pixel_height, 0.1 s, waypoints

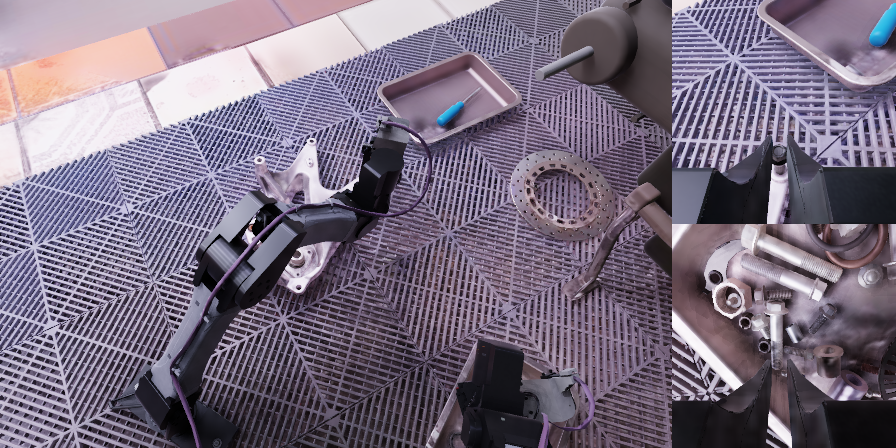R 239 773 98, 40 86 30, 25 22 -94, 11. L 98 718 583, 18 18 97, 98 8 -20, 10. Camera 804, 0 87 49, 100 0 0

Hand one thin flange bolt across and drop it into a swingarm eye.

R476395032501499499499 L381155078499500501490
